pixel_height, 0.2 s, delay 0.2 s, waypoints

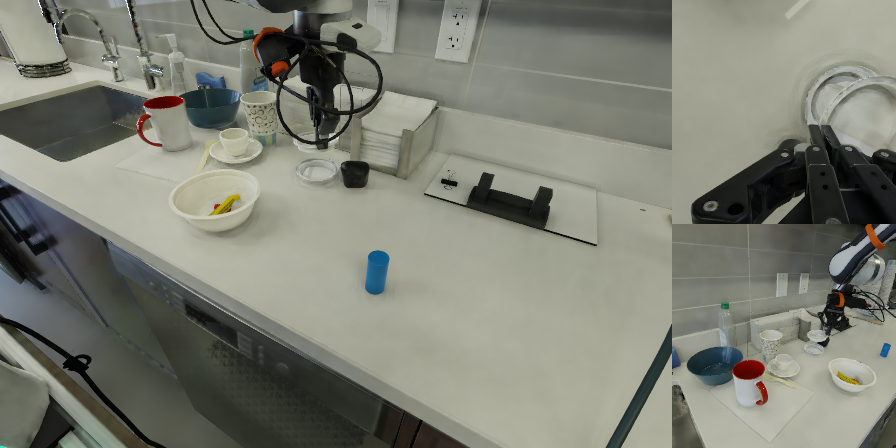R -25 280 598, -2 100 7, -30 -7 95, 2. Camera 383, 1 63 78, 100 -1 0

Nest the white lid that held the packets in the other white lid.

R322162057493500498498
